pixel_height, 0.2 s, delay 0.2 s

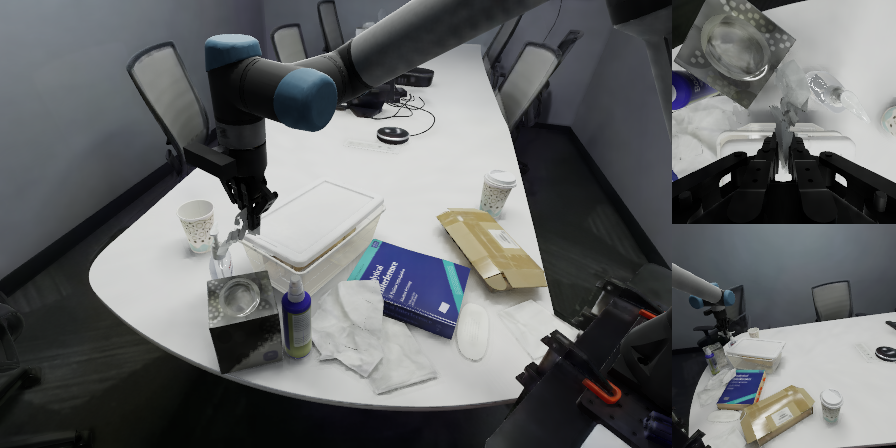R -145 398 560, -2 100 1, -80 -2 60, 7. Camera 619, 2 59 81, 100 -3 0

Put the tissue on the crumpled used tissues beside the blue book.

R250217224500500501493
